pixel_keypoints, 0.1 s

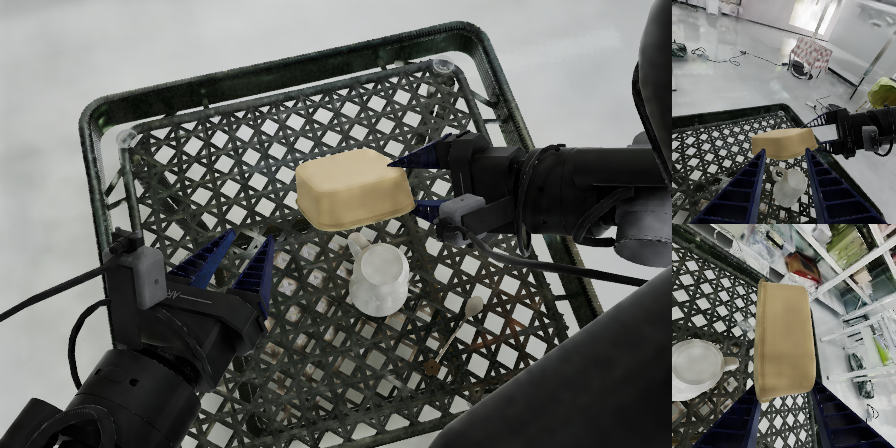R 72 -45 870, -85 -2 53, -19 -92 -34, 45. L -81 15 696, 39 -73 56, 89 15 -43, 41. Camera 958, 0 -40 -92

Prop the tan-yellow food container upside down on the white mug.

R663469535568486528561432526 L346685500441533498382516501
